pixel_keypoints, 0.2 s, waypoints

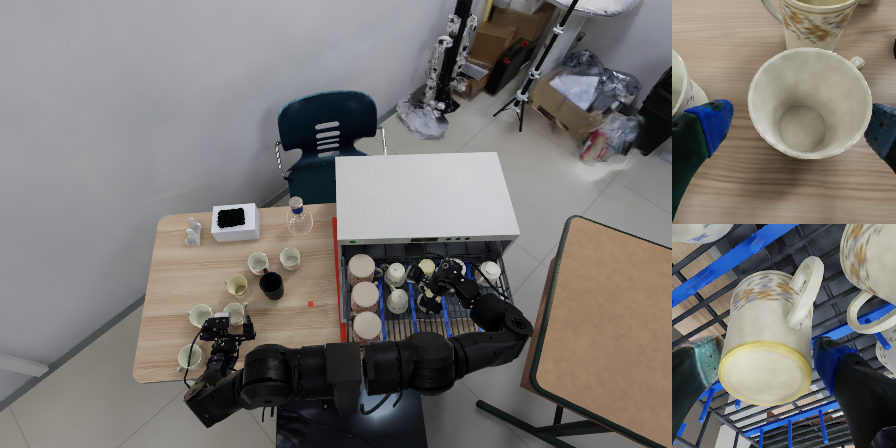R 286 223 1172, 0 48 88, 49 -77 42, 55. L -328 292 1242, -5 -52 86, 100 -5 2, 84. Camera 1263, -2 -49 -87

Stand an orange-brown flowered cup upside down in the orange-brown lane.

R604590500593618507596603493 L390681500413635500382638500
